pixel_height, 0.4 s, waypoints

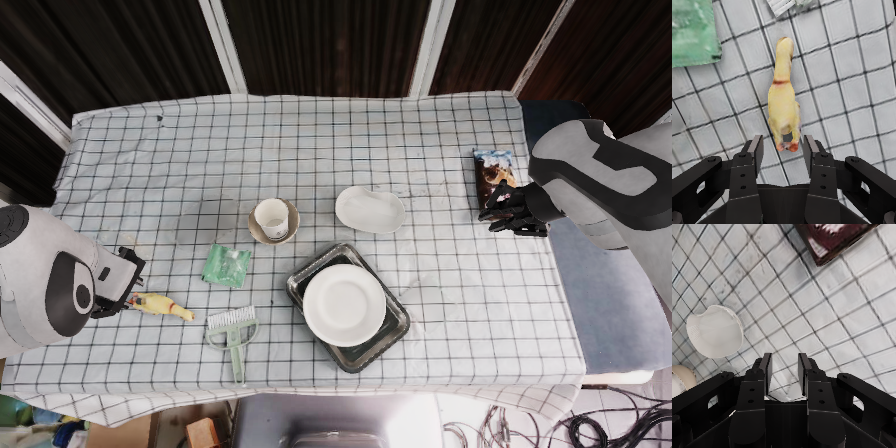R 302 701 317, -42 90 10, 73 40 -56, 24. L -415 760 189, 0 100 0, -31 0 -95, 37. Camera 865, -1 92 40, 100 1 0

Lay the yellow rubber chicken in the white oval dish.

R493220163500500500501 L157303023500504499533
